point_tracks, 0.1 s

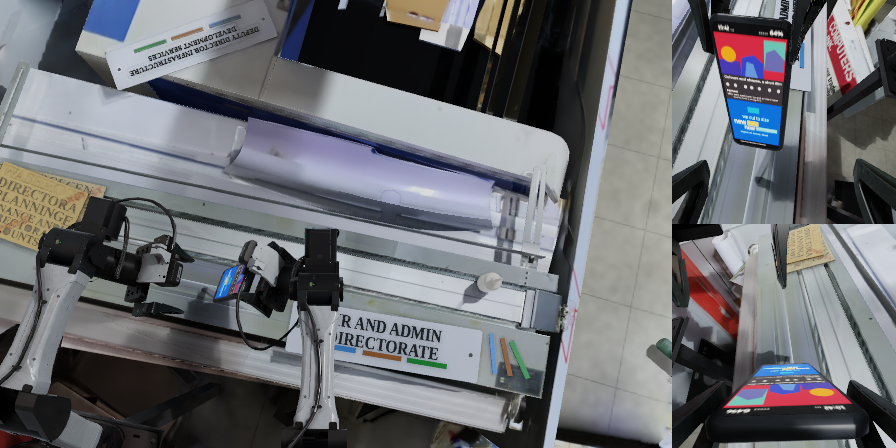R -171 102 1026, -85 -2 52, 29 -86 43, 80. L -291 114 1010, 72 33 62, -8 92 -39, 98. Camera 1223, 0 -19 -98
0: (297.9, 282.0, 0.963)
1: (237.3, 300.9, 1.004)
2: (256.0, 254.2, 1.048)
10: (120.5, 266.7, 0.936)
11: (175.5, 315.0, 0.987)
12: (187.7, 254.8, 1.033)

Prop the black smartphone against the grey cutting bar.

0: (295.1, 290.5, 0.945)
1: (231.6, 307.3, 0.975)
2: (242.5, 265.6, 1.006)
10: (129.2, 267.1, 0.939)
11: (184.1, 315.3, 0.988)
12: (197.6, 254.6, 1.030)
